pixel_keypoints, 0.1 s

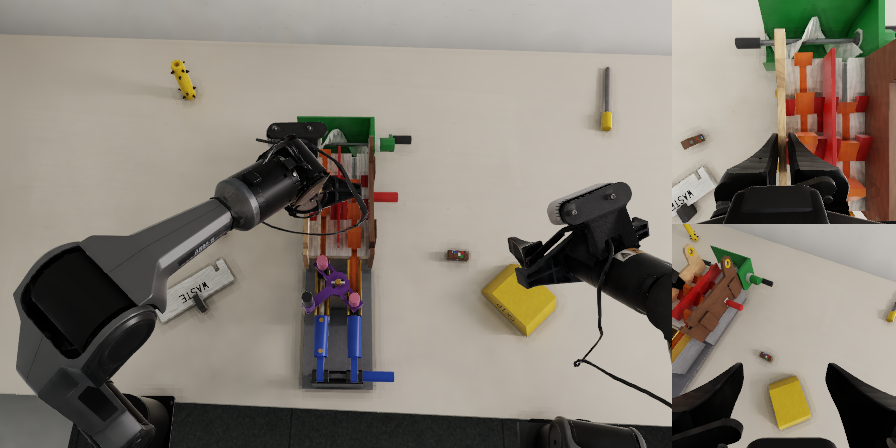R 268 12 668, -24 -29 93, 93 -35 13, 80. L -44 -42 803, 1 8 100, 100 1 -1, 9. Camera 840, -1 -38 -93

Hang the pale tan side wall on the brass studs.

R776565500672536500744493501 L464439501483458501457458501
